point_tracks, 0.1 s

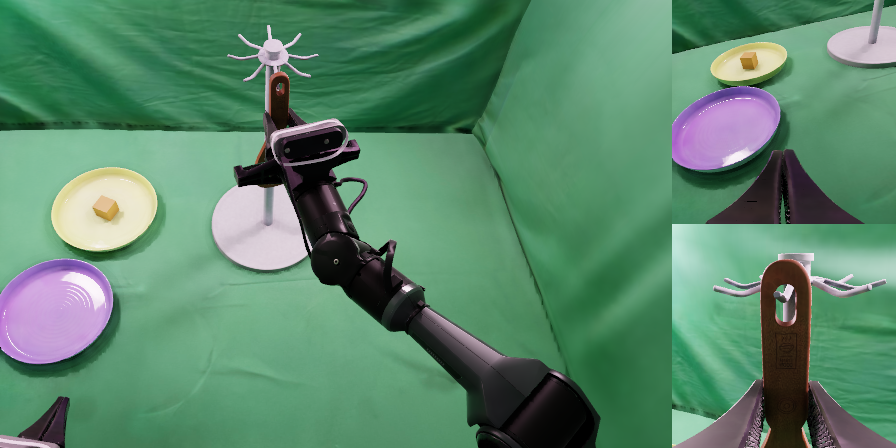R -74 -135 700, -37 -81 45, 92 -25 31, 25. L -361 244 686, 2 -63 78, 96 24 17, 0. Camera 878, 11 -52 -84
0: (312.7, 193.4, 0.645)
1: (264.5, 126.0, 0.693)
2: (296.7, 119.4, 0.706)
10: (13.7, 506.9, 0.592)
11: (67.5, 412.0, 0.687)
12: (51.5, 409.2, 0.684)

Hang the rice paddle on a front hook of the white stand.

0: (312.7, 190.6, 0.648)
1: (272.9, 122.2, 0.698)
2: (287.1, 119.2, 0.705)
